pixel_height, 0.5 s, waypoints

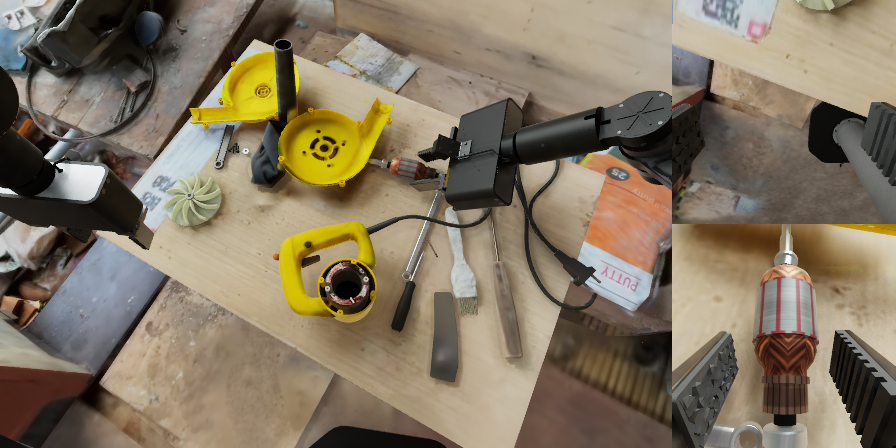R 112 554 326, -65 72 23, 27 -7 96, 48. L -313 470 192, 1 100 -3, 99 -1 -13, 80. Camera 580, -5 92 39, 100 5 0

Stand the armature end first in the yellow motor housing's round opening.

R423168028501500501452 L114235110
